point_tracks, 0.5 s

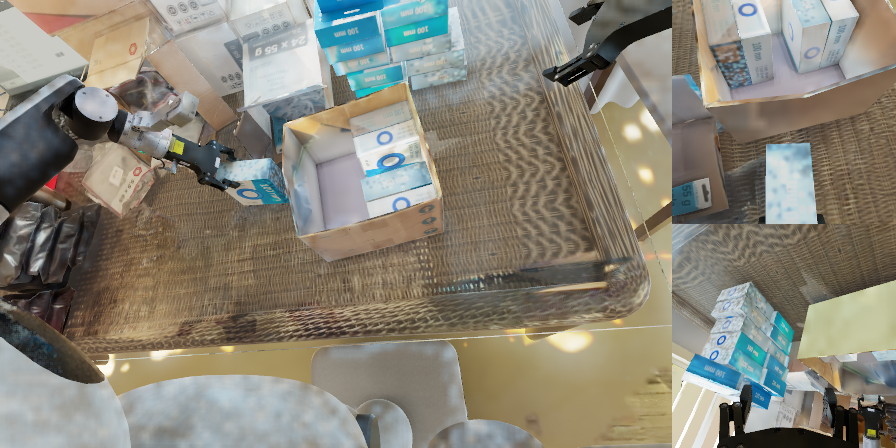R 284 -217 445, -21 -11 97, -41 91 1, 69. L -210 -106 757, 74 28 61, -7 94 -35, 45. Camera 718, -28 -35 -89
0: (683.5, -5.4, 0.328)
1: (586.7, 9.9, 0.444)
2: (555.6, 77.7, 0.445)
10: (174.8, 148.6, 0.684)
11: (231.1, 186.5, 0.746)
12: (236.3, 158.4, 0.768)

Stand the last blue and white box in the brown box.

0: (683.5, -5.6, 0.328)
1: (586.7, 9.9, 0.444)
2: (555.6, 77.7, 0.445)
10: (169.8, 144.1, 0.671)
11: (229.7, 172.5, 0.741)
12: (231.3, 163.8, 0.748)
